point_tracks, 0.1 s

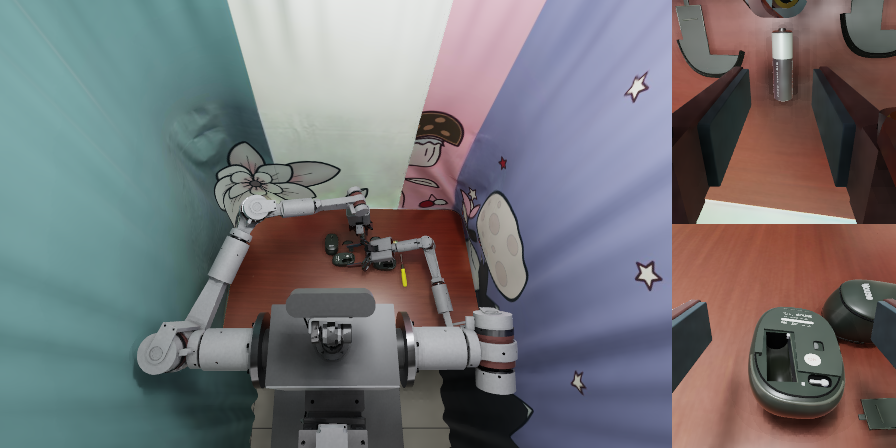R 46 131 1372, -91 20 37, -1 -89 46, 77. L 108 35 1414, 15 44 88, -99 7 13, 31. Camera 1346, -1 -46 -89
0: (375.5, 251.3, 1.328)
1: (347.7, 267.8, 1.350)
2: (347.0, 245.4, 1.394)
10: (359.3, 219.3, 1.308)
11: (355.8, 232.8, 1.418)
12: (368.1, 232.0, 1.411)

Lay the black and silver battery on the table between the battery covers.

0: (376.3, 250.4, 1.321)
1: (348.2, 267.0, 1.343)
2: (347.6, 244.2, 1.387)
10: (358.7, 217.2, 1.296)
11: (355.2, 231.1, 1.406)
12: (367.8, 230.1, 1.399)
